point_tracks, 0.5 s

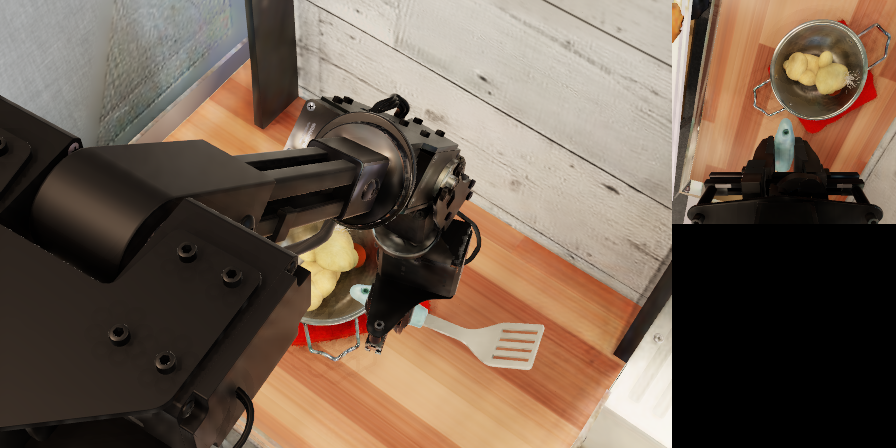R 37 48 598, 0 50 86, 33 -82 48, 17. Camera 618, 0 -52 -86
0: (407.6, 200.7, 0.495)
1: (386.4, 326.9, 0.590)
2: (404.0, 276.4, 0.607)

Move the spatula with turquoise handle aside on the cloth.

0: (443.4, 262.3, 0.522)
1: (420.2, 371.2, 0.617)
2: (433.7, 331.1, 0.632)
